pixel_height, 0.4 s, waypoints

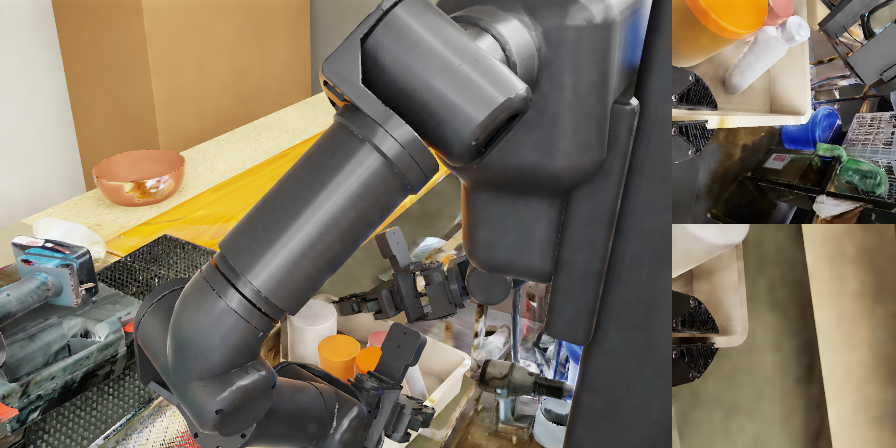R 6 737 1108, -71 48 52, 62 9 78, 7. L 137 741 813, 47 58 66, 79 6 -61, 7. Camera 804, 0 45 89, 100 0 0

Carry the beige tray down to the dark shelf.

R340307064499500499519 L421410063500500500493
